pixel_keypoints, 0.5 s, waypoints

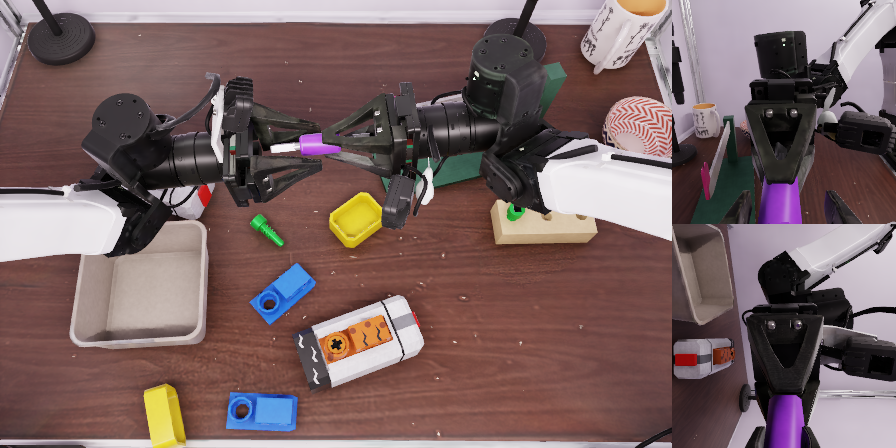R -2 -89 588, -99 11 3, -8 -45 -89, 21. L -28 -84 585, 99 -10 -5, 6 89 -44, 43. Camera 723, 0 -43 -90

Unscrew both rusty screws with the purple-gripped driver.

R606361500499388484498373517 L369402504477416509474352506
